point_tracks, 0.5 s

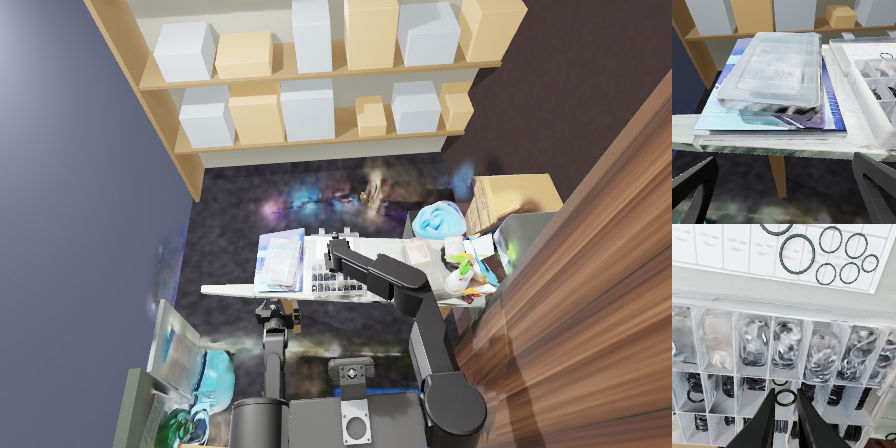R 14 172 1423, 3 55 84, 99 -14 5, 15. L -197 280 1350, -4 -56 83, 100 -5 1, 99. Camera 1335, -3 -55 -83
0: (338.8, 254.7, 1.322)
1: (335.0, 270.9, 1.422)
2: (344.3, 269.6, 1.423)
10: (276.9, 330.2, 1.250)
11: (296.9, 302.6, 1.350)
12: (263.1, 304.4, 1.349)

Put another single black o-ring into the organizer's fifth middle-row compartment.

0: (338.2, 254.7, 1.321)
1: (334.9, 270.8, 1.421)
2: (343.2, 269.6, 1.422)
